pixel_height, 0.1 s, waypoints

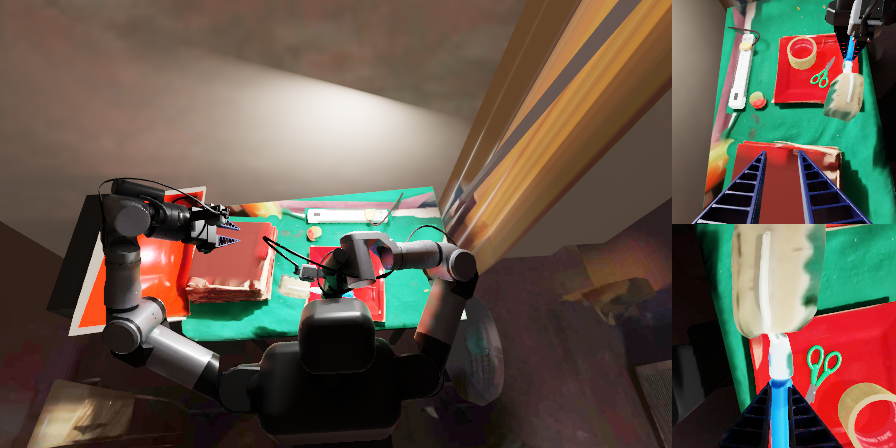R -45 1018 342, -36 93 4, 16 2 99, 15. L -280 833 439, 66 72 20, 9 20 -98, 30. Camera 1159, -1 87 49, 100 1 0

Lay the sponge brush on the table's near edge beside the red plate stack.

R315295129500483500485 L237235326500500500501
